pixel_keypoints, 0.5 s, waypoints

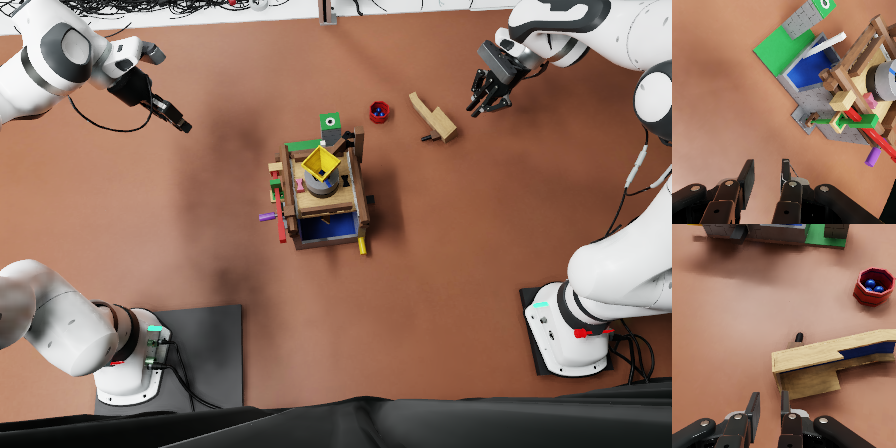R 371 -306 1236, -47 57 68, -40 -82 41, 22. L -350 -224 1047, 52 45 73, 66 33 -68, 27. Camera 1171, -1 -35 -94

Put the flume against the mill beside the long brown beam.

R651308549626363543618351537 L304303500351357502344351498
